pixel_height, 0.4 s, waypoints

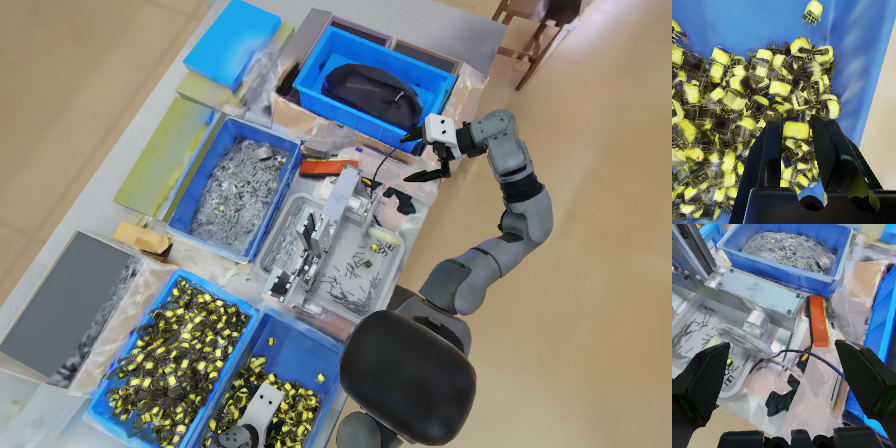R 146 590 302, -81 59 -3, -2 3 100, 82. L -124 744 -218, 33 94 1, 86 -29 -42, 21. Camera 853, 0 96 27, 100 0 0

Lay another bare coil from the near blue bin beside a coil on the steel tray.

R407159263 L320354132541527484494
